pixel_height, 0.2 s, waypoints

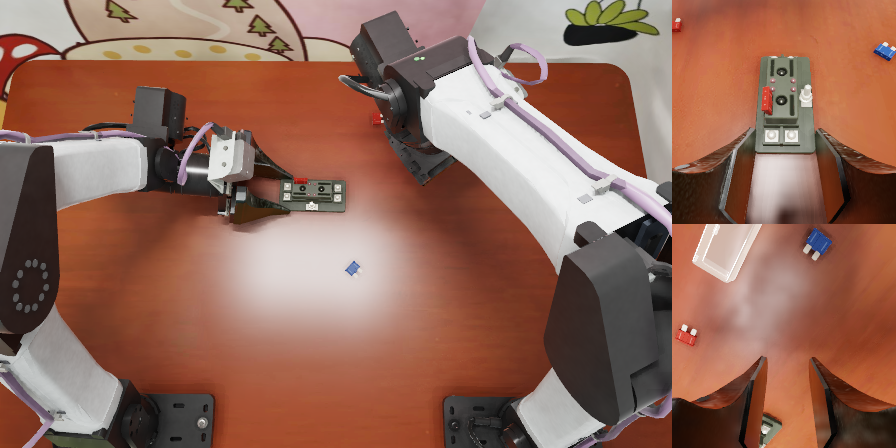R 120 611 246, 38 89 24, 53 0 -85, 34. L -77 657 211, 97 24 -3, -2 -2 -100, 48. Camera 675, 0 97 24, 100 0 0

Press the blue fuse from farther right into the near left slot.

R450151067492520515499 L283192018500500500490
